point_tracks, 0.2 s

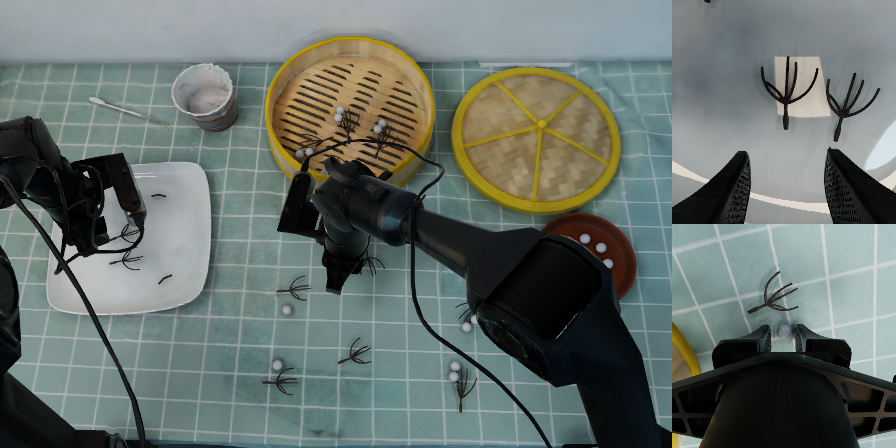R 15 50 883, 2 38 93, -26 90 -36, 23. L -340 3 865, 3 38 92, 41 84 -36, 38. Camera 855, -3 -38 -92
0: (345.8, 227.8, 0.772)
1: (349.9, 245.2, 0.891)
2: (342.2, 272.8, 0.876)
10: (57.6, 188.9, 0.754)
11: (101.1, 243.2, 0.855)
12: (90.1, 208.9, 0.875)

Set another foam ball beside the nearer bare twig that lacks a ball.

0: (346.4, 224.0, 0.763)
1: (350.4, 242.3, 0.882)
2: (342.9, 269.6, 0.866)
10: (57.7, 188.9, 0.754)
11: (101.1, 243.4, 0.855)
12: (90.1, 208.8, 0.875)
